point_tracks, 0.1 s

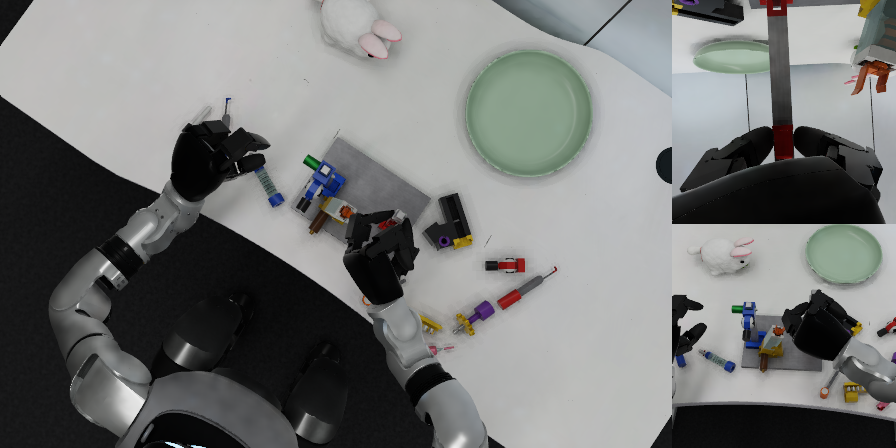R 87 -9 1233, 49 -79 36, -85 -53 -2, 15, tips -9 63 132, -10 87 130, -47 33 64. L -107 -105 1253, 84 -32 44, 26 -47 -84, 29, tips 6 62 125, 8 99 131, 44 39 55. Camera 1392, 0 -7 -100
0: (356.8, 288.0, 1.190)
1: (409.0, 224.0, 1.233)
2: (387.7, 210.5, 1.233)
3: (-0.009, 0.063, 0.132)
4: (-0.010, 0.087, 0.130)
5: (-0.047, 0.033, 0.064)
10: (182.7, 175.1, 1.201)
11: (263.8, 140.6, 1.233)
12: (257.1, 159.2, 1.274)
13: (0.006, 0.062, 0.125)
14: (0.008, 0.099, 0.131)
15: (0.044, 0.039, 0.055)

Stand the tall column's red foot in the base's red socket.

0: (356.9, 288.0, 1.196)
1: (404.2, 221.3, 1.239)
2: (392.1, 213.8, 1.239)
3: (-0.009, 0.064, 0.132)
4: (-0.010, 0.088, 0.130)
10: (182.7, 175.1, 1.201)
11: (264.1, 139.7, 1.231)
12: (256.8, 160.1, 1.276)
